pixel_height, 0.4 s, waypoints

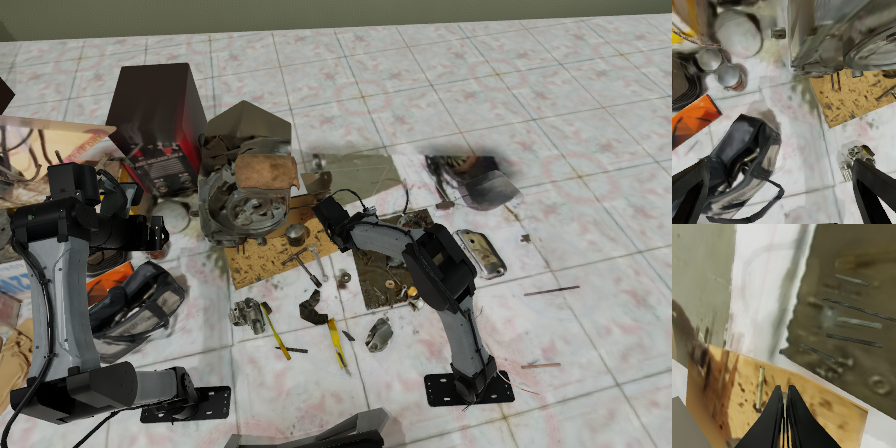R 7 884 591, 2 78 63, 44 56 -70, 6. L -419 630 406, -1 89 46, 100 0 2, 98. Camera 929, -2 82 57, 100 2 0

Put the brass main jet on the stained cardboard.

R341228029509517510494 L141237299
